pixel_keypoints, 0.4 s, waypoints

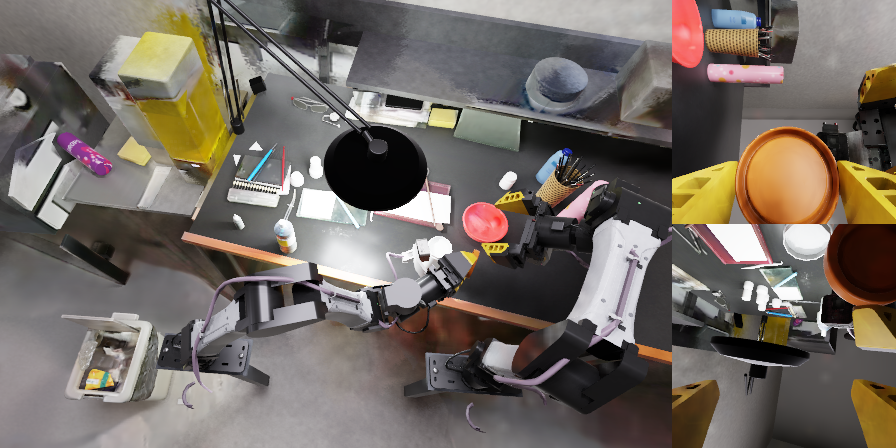R 311 4 709, -69 -10 72, -41 87 -27, 85. L 280 88 779, 86 -49 15, -11 -47 -88, 62. Camera 908, 0 -46 -89

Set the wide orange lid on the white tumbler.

R708532554646493538634553519 L571574491610505491618534461
